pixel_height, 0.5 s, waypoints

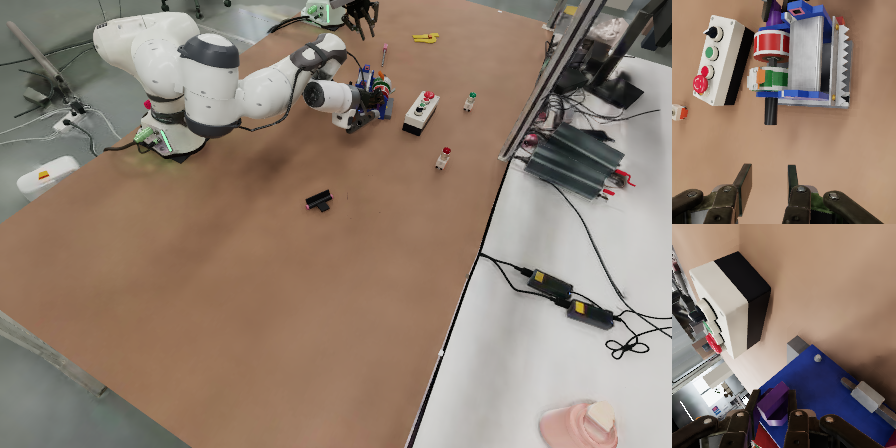R 199 778 1117, 63 48 60, -66 74 10, 26. L 155 646 1332, 44 88 -17, -88 46 12, 32. Camera 863, 5 80 60, 100 -6 0

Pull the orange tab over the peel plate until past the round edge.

R378104084500500500474 L372053189513489476499
